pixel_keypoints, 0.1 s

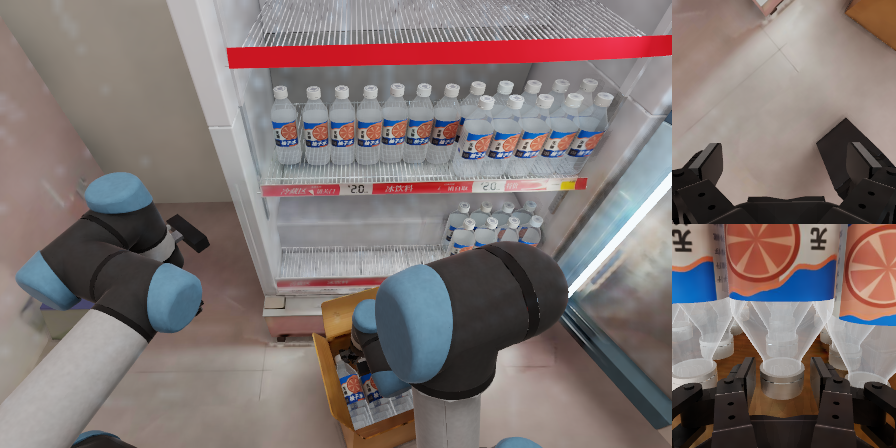R 74 375 995, 0 61 79, -95 24 -19, 39. L -310 152 716, 2 68 73, 77 45 -45, 85. Camera 1216, -2 -67 -74

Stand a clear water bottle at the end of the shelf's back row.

R529676503530697499523700506
